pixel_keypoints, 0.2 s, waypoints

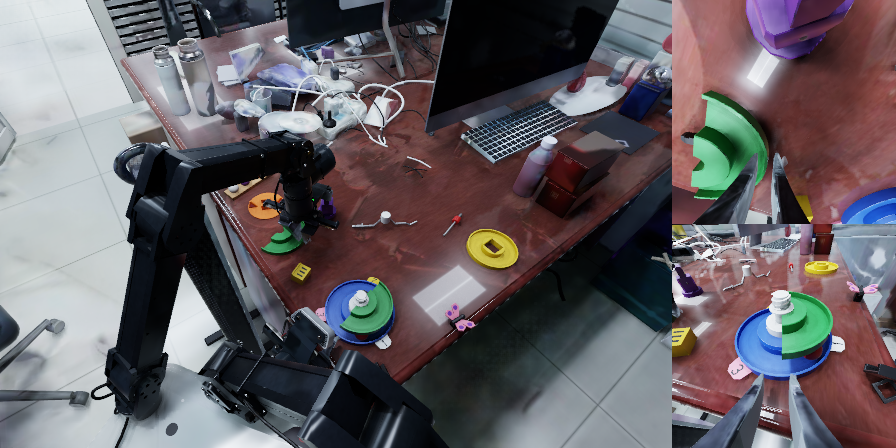R -16 206 649, 61 -29 74, 74 54 -39, 23. L -75 31 813, 0 65 76, 91 32 -27, 16. Camera 654, 0 -66 -75

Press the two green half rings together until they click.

R444728499482655501501683498 L463465502471523503463518498
